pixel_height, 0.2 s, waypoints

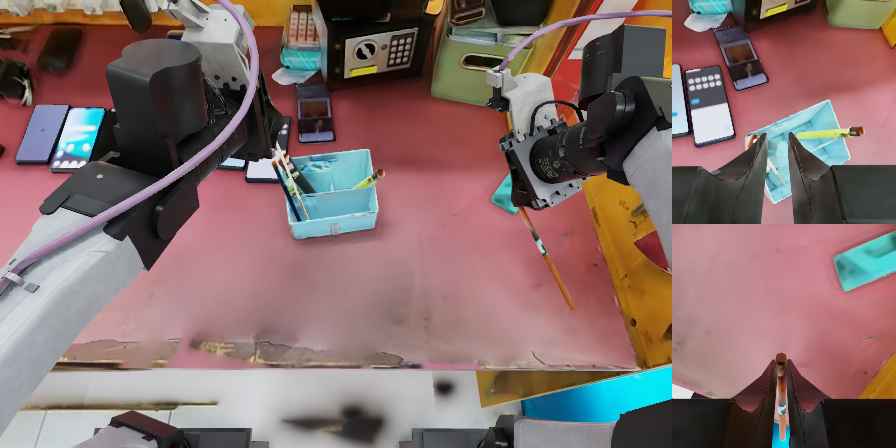R 255 485 297, -17 90 41, 87 -6 49, 7. L -82 402 364, 36 35 87, 93 -18 -31, 15. Camera 667, 0 89 46, 100 0 0

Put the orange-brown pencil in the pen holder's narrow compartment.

R501189221510501514493 L253111293503502501501
